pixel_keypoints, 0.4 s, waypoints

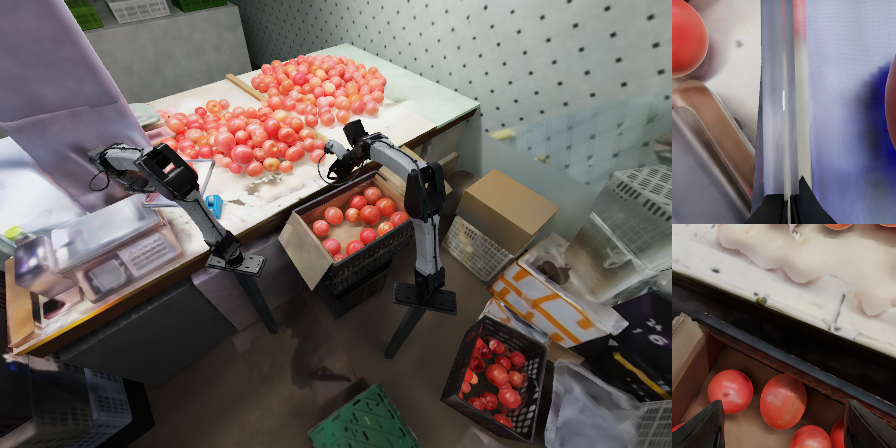R -9 -200 1036, -57 23 79, 48 -69 55, 62. L -688 -131 1030, -6 19 98, 100 -3 7, 3. Camera 891, 0 -62 -78

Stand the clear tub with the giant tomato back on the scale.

R517403500494431503502414497 L247458406273468417270469416
